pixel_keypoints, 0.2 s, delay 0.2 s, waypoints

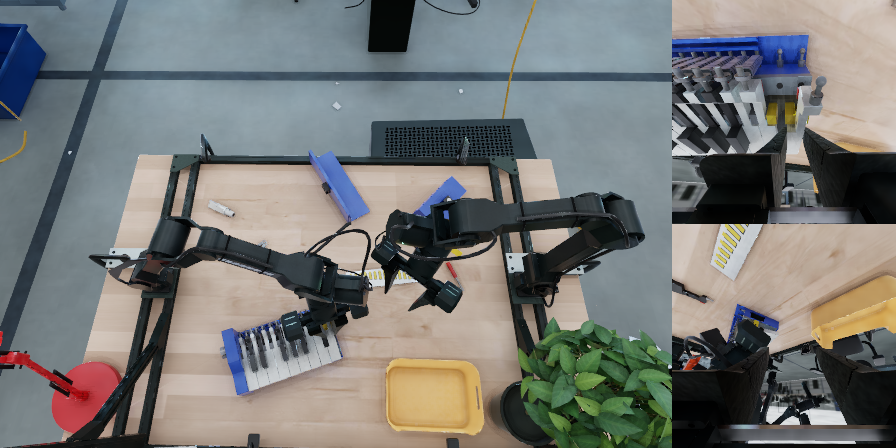R 131 153 836, -36 75 55, 78 57 -26, 54. L -15 251 932, 14 72 68, 95 -29 12, 17. Camera 1013, -2 -42 -91

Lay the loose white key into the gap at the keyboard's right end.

R591549500548593501579628499 L485618509498662508489665510
